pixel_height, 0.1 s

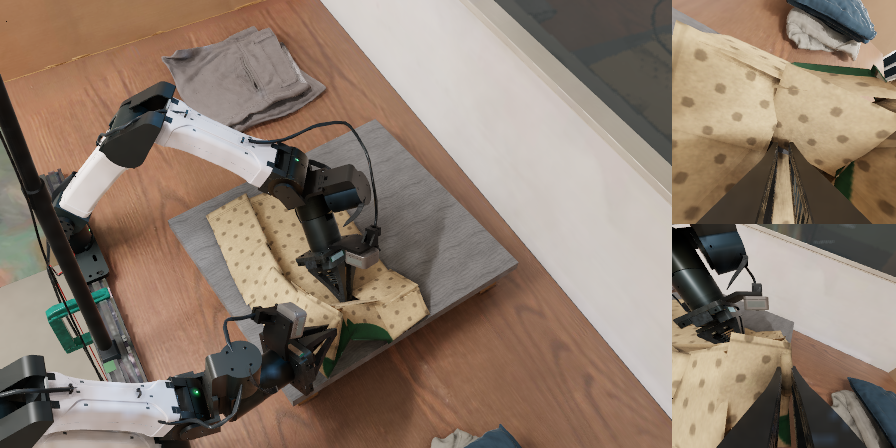R -10 1040 593, 75 13 65, 65 -33 -69, 11. L 15 1122 718, 32 71 -63, -60 -36 -71, 12. Camera 1221, 0 79 61, 100 0 0

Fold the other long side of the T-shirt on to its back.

R327334181500500500489 L344294099500500500501
